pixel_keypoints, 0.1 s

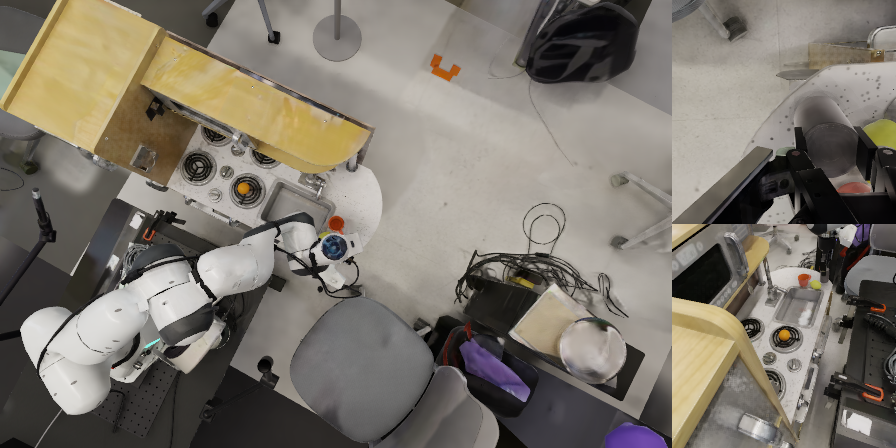R -7 100 1404, -2 12 99, -88 -47 4, 37. Camera 1467, 1 -9 -100

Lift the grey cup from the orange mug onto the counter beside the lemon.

R498539506501542506496538505
